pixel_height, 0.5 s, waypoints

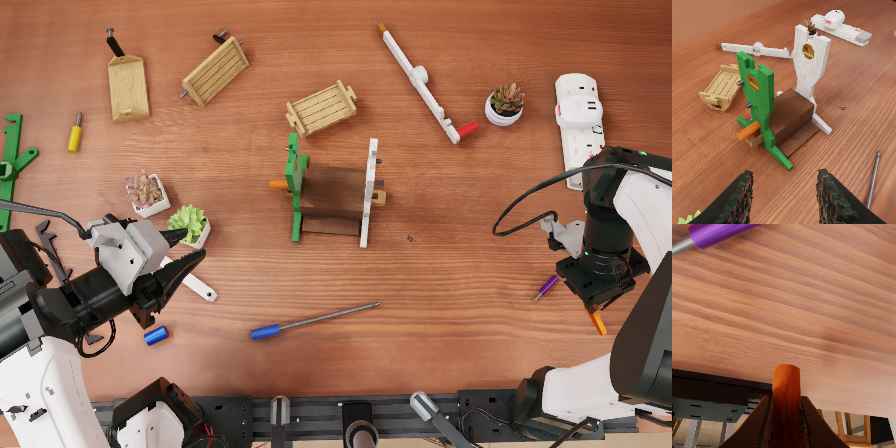R 363 809 130, 19 86 -47, 92 0 39, 12. L -183 644 172, 70 40 59, 64 1 -77, 29. Camera 880, -1 95 30, 100 1 0

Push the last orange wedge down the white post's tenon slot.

R571287094518488526488 L187247236500500500499
